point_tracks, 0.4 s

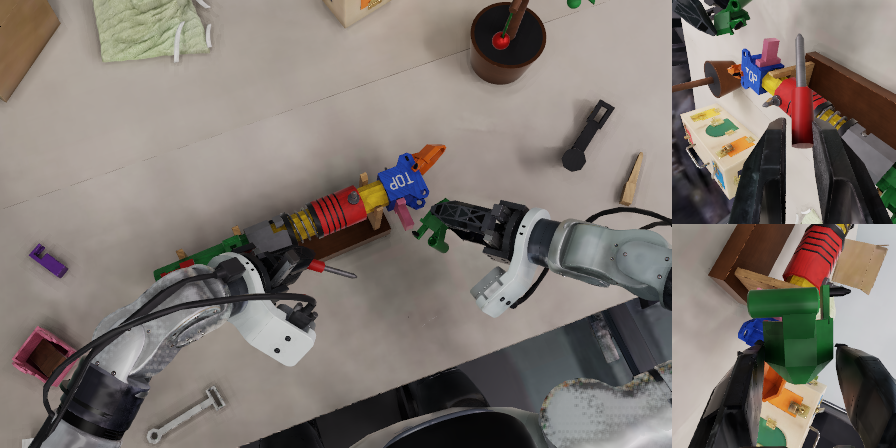R 127 -9 846, -79 -23 57, -50 -30 -81, 38. L -36 41 785, 58 -22 78, -53 63 57, 12. Camera 940, 0 -30 -96
0: (550.5, 241.1, 0.778)
1: (458.6, 223.5, 0.870)
2: (438.8, 207.5, 0.823)
10: (221.3, 296.6, 0.691)
11: (294.3, 272.1, 0.794)
12: (309.6, 254.0, 0.776)

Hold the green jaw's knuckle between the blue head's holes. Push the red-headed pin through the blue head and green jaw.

0: (557.4, 251.1, 0.806)
1: (463.8, 200.5, 0.862)
2: (462.1, 194.2, 0.844)
10: (248.9, 271.4, 0.679)
11: (319.4, 244.0, 0.781)
12: (333.3, 238.1, 0.768)
